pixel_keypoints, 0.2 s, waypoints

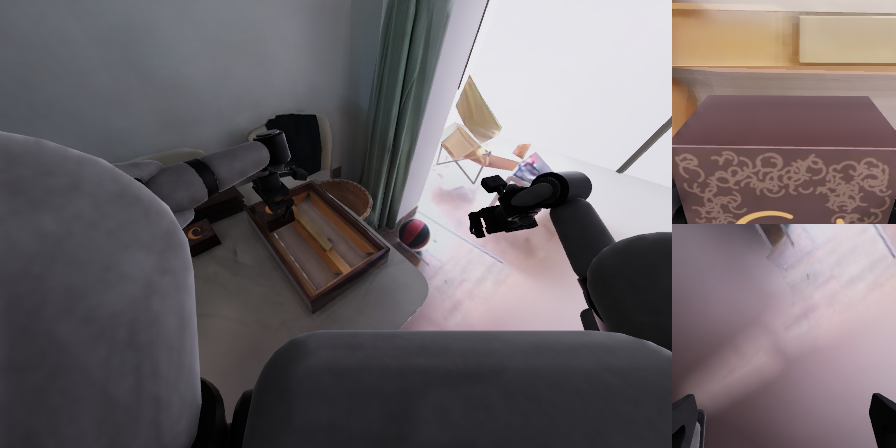R 421 8 624, 17 29 94, 97 -20 -11, 89. L -177 -43 677, 0 69 72, 60 58 -55, 85. Base. Camera 543, 0 -70 -72

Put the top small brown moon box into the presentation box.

R677482500632510500673498500 L432431506446491523436473490
